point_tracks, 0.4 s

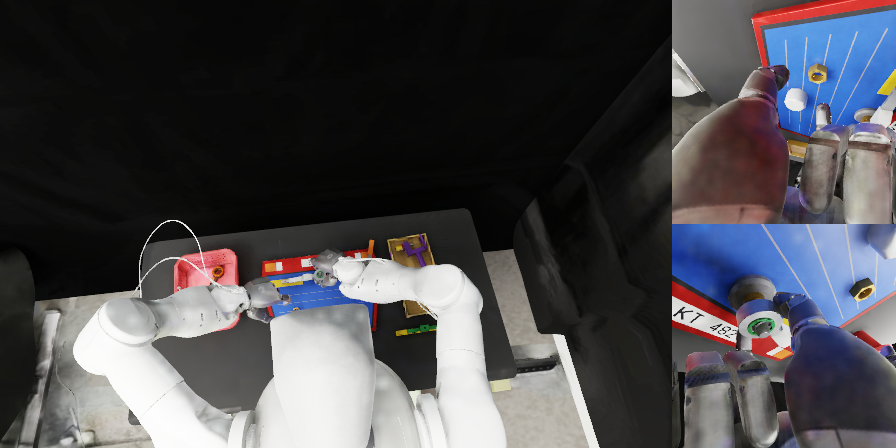R -50 171 1299, -17 47 87, 29 86 -41, 38, tips -52 -71 198, -49 -119 198, -26 -77 96, -8 -80 90, 10 -87 79. L -182 265 1198, 14 51 85, 61 -72 33, 46, tips -51 69 196, -50 124 197, -25 79 99, -6 81 93, 14 87 83. Camera 1295, -1 -43 -90
0: (326.2, 261.4, 1.195)
1: (318.6, 267.5, 1.311)
2: (323.5, 283.4, 1.287)
3: (-0.052, -0.071, 0.198)
4: (-0.049, -0.119, 0.198)
5: (-0.026, -0.077, 0.096)
6: (-0.008, -0.080, 0.090)
7: (0.010, -0.087, 0.079)
10: (265.1, 296.0, 1.096)
11: (283.7, 301.7, 1.209)
12: (269.5, 318.6, 1.187)
13: (-0.051, 0.069, 0.196)
14: (-0.050, 0.124, 0.197)
15: (-0.025, 0.079, 0.099)
16: (-0.006, 0.081, 0.093)
17: (0.014, 0.087, 0.083)

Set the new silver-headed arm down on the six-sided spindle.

0: (326.3, 262.1, 1.201)
1: (320.1, 273.3, 1.309)
2: (321.8, 278.7, 1.301)
10: (265.1, 296.0, 1.096)
11: (283.5, 301.7, 1.209)
12: (269.5, 318.4, 1.187)
14: (-0.050, 0.125, 0.197)
